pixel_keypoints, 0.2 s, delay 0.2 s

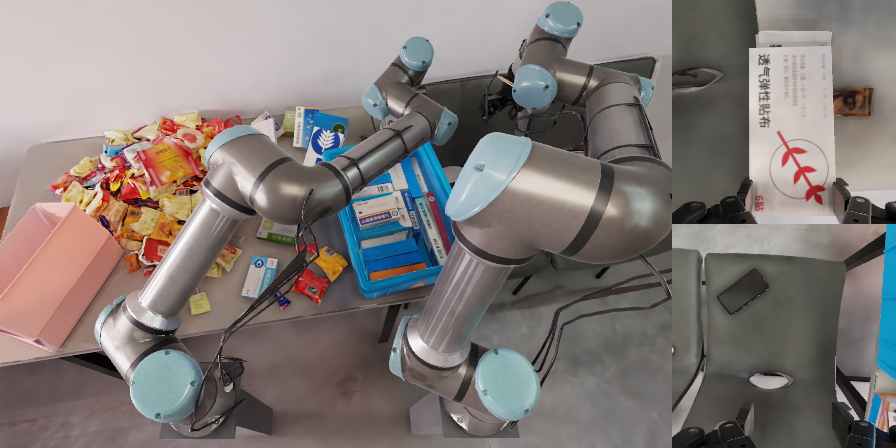R 416 -273 1036, -1 34 94, -98 19 -8, 67. L 182 -357 1216, -1 9 100, -100 6 -2, 65. Camera 993, -2 -50 -87

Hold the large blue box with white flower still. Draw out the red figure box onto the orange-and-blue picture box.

R681296500675338500646346500 L564308531546335527570334527
